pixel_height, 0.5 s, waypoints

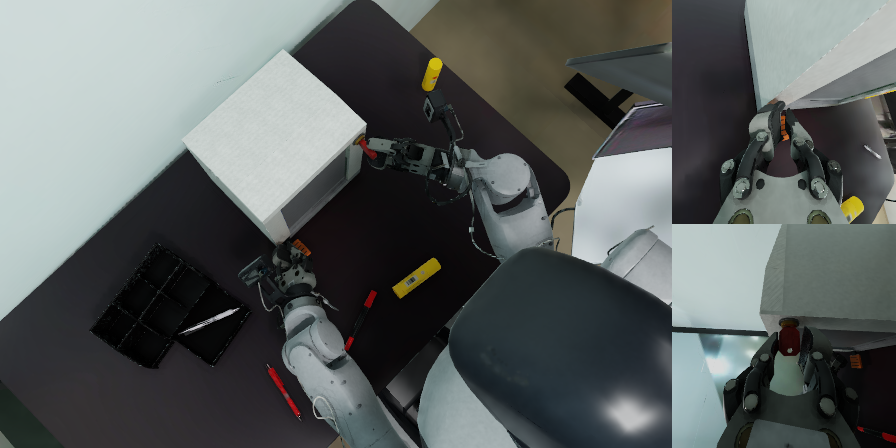R 65 1054 352, -96 3 28, 5 100 4, 30. L -101 1255 195, -23 47 85, 72 -50 48, 0. Camera 1334, 0 98 19, 100 0 0

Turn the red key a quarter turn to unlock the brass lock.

R371147281493499508470 L289247079500500500500
